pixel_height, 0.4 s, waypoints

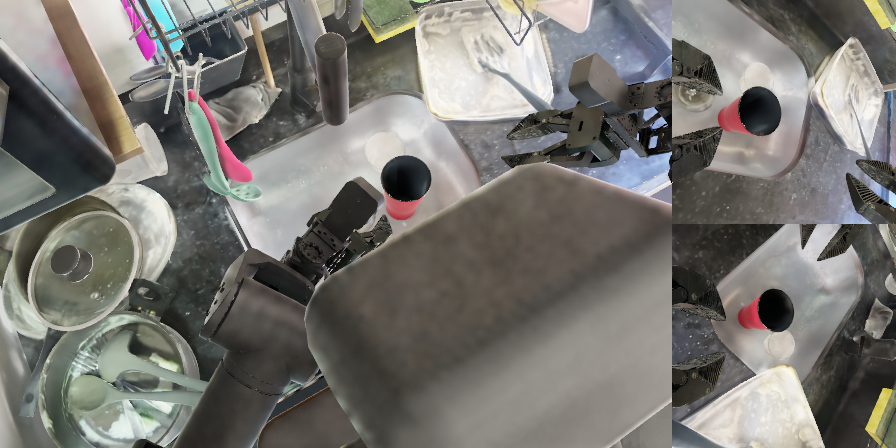R 271 786 387, -58 78 21, 33 0 94, 35. L 56 827 298, 43 68 59, 74 10 -66, 35. Camera 890, 0 95 32, 100 0 0

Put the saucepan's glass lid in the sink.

R510149104500500500501 L283246137497444491501
